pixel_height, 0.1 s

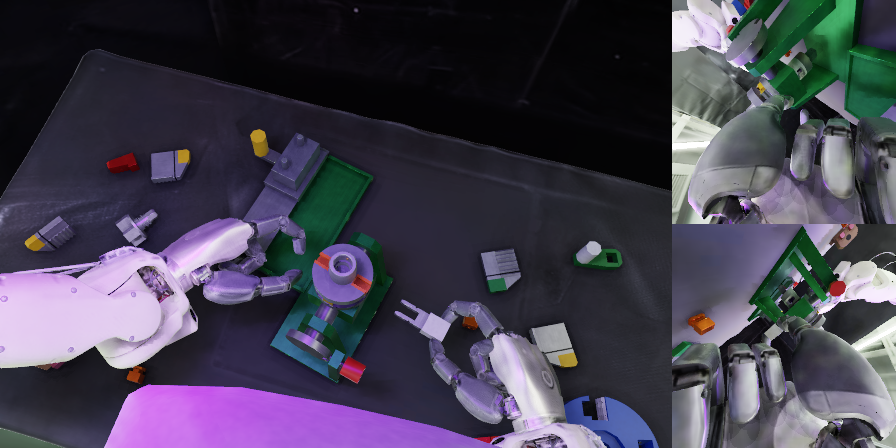R 132 713 156, -73 48 49, -57 -2 -82, 21, tips -42 -79 197, -41 -109 199, -21 -75 99, -2 -79 92, 15 -87 82. L -49 681 241, 85 51 -9, 6 8 100, 22, tips -44 81 196, -43 111 196, -20 75 102, 0 77 96, 19 83 84. Camera 796, 0 92 40, 100 0 0

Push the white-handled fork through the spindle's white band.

R435335078500500499479t500500500i500501500l500500500 L297262114500500500502t500501500i500500500m500500500r500500500
